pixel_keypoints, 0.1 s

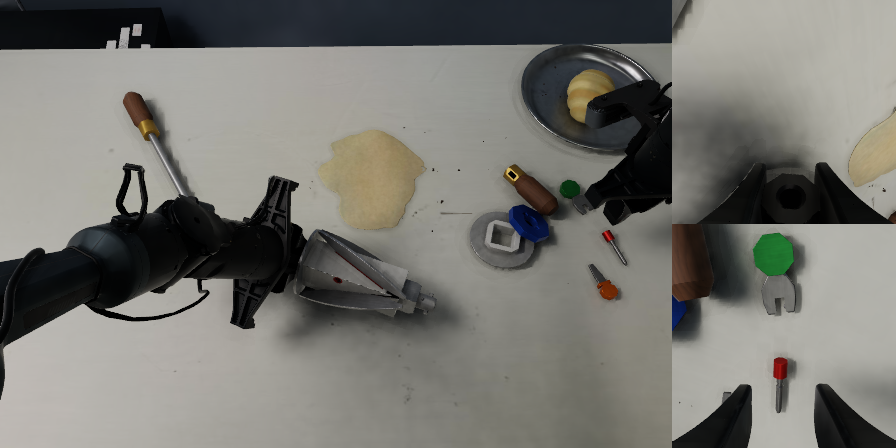R 341 -21 672, 0 49 87, 93 -32 19, 32. L -48 38 677, 42 10 90, 30 -95 -3, 26. Camera 640, 0 -49 -87

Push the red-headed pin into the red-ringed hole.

R841384509768490505808468507 L402538500462535500457560499
